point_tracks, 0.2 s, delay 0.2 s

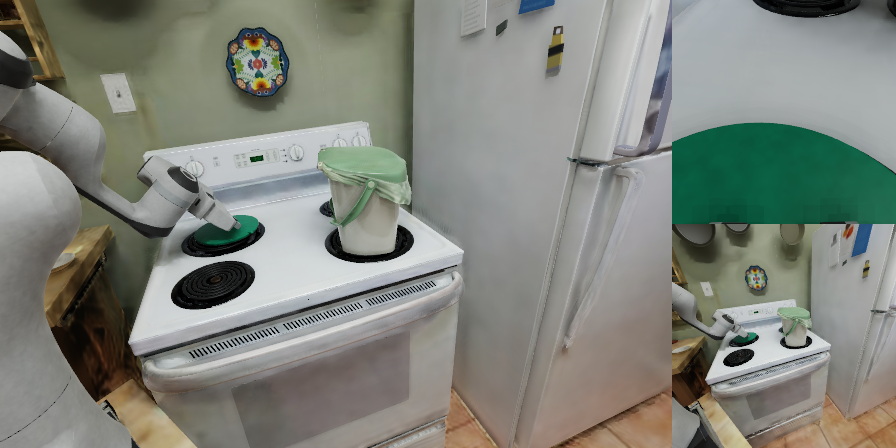R -308 -5 1006, 62 51 60, 50 33 -80, 29. Camera 438, -9 -90 -43
0: (200.8, 200.9, 0.935)
1: (232.9, 219.9, 1.026)
2: (237.0, 225.2, 0.987)

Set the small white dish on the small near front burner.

0: (189.7, 178.1, 0.879)
1: (224.8, 199.9, 0.973)
2: (229.1, 206.0, 0.923)
